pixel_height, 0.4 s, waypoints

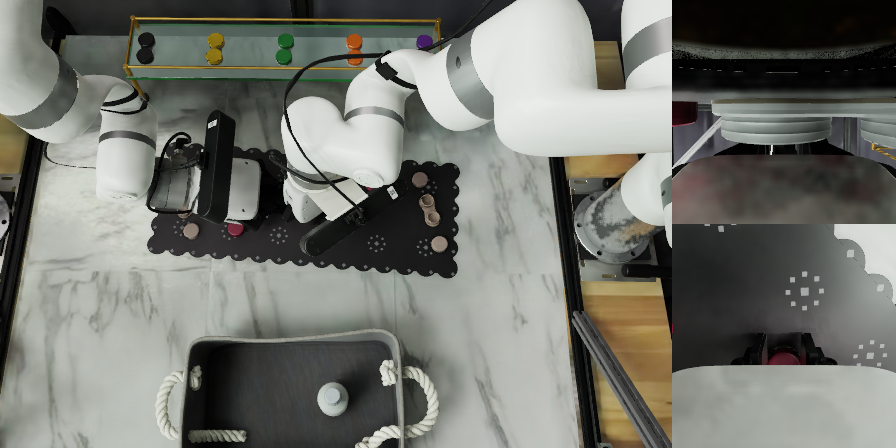R -35 958 369, 0 100 0, -79 0 -61, 28. L -80 953 385, 94 34 -1, 1 0 100, 22. Camera 978, -1 94 34, 100 1 0

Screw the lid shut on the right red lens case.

R318208020500500500493 L282201029500501499524
